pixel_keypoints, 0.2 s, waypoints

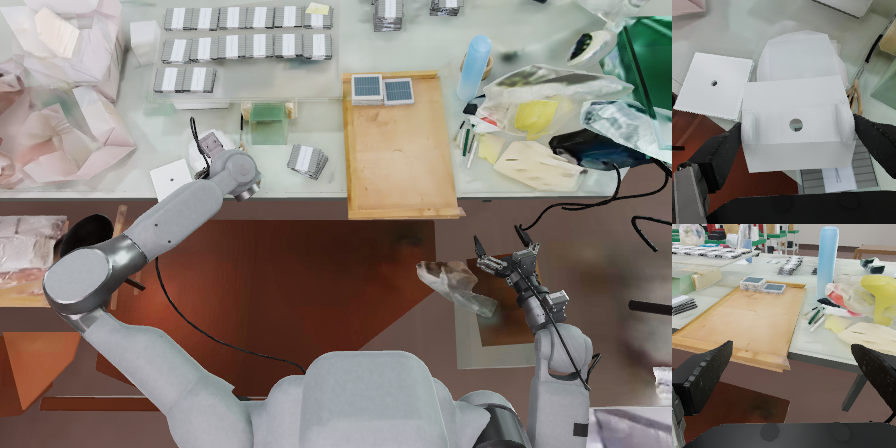R 374 16 1074, -24 -77 59, 97 -25 6, 100. L -317 -157 1219, -34 -14 93, 80 -57 21, 90. Camera 1182, -1 -35 -94

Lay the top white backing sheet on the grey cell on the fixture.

L405416507412399505381431506
